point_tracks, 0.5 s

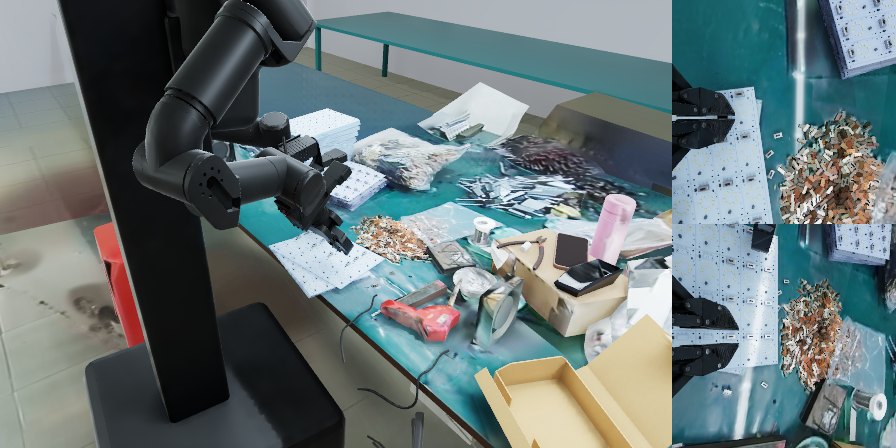R 24 59 1197, 39 49 78, 73 36 -59, 17. L -51 10 1342, 16 76 62, 63 41 -66, 6. Camera 751, 0 -85 -52
0: (325.7, 224.5, 1.104)
1: (340.4, 245.5, 1.208)
2: (351.7, 251.4, 1.186)
10: (308.7, 192.4, 1.267)
11: (320.1, 229.8, 1.333)
12: (314.4, 225.9, 1.350)

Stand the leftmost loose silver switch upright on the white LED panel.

0: (325.7, 224.7, 1.104)
1: (340.4, 245.6, 1.208)
2: (351.6, 251.4, 1.187)
10: (308.4, 195.1, 1.270)
11: (321.4, 233.4, 1.331)
12: (312.5, 227.2, 1.358)
